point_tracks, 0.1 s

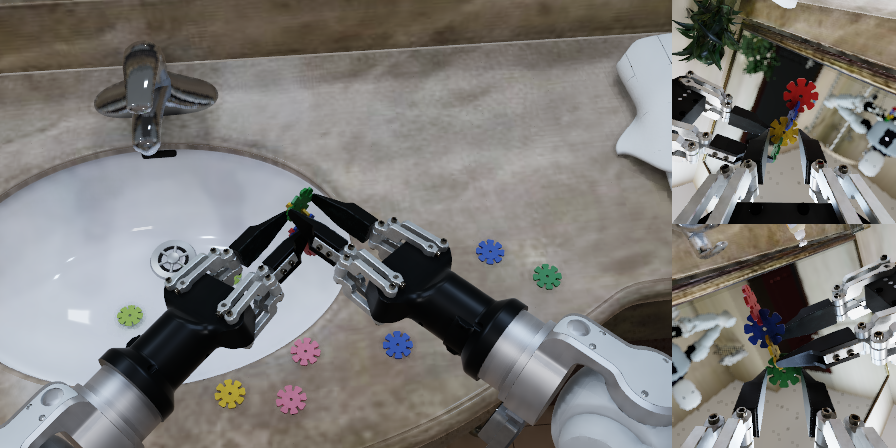R -21 -11 784, -78 -54 33, -58 42 -70, 31. L -37 2 802, 63 -66 40, -71 -29 64, 31. Camera 963, 0 -52 -85
0: (428.9, 292.9, 0.745)
1: (329.2, 198.6, 0.802)
2: (291.8, 224.2, 0.767)
10: (193.6, 327.1, 0.754)
11: (272.3, 218.0, 0.818)
12: (313.6, 235.8, 0.786)

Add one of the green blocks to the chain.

0: (431.4, 296.5, 0.750)
1: (327.8, 207.6, 0.805)
2: (300.7, 225.8, 0.779)
10: (192.7, 323.2, 0.750)
11: (277.1, 214.9, 0.808)
12: (307.6, 228.3, 0.784)
